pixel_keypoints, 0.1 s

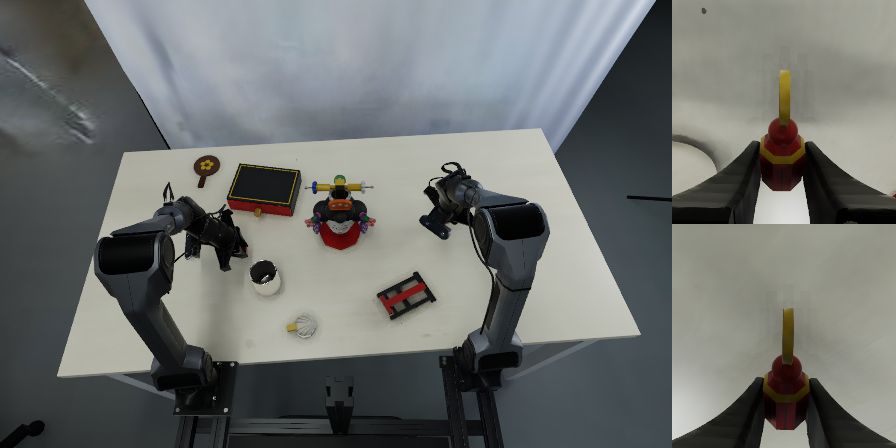R 313 -21 1050, 25 28 92, -71 -60 38, 21. L -248 69 1002, 35 45 82, -12 -85 51, 22. Camera 934, -1 -53 -85

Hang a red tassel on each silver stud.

R614466500617493502609484497 L378509499406532496406546503
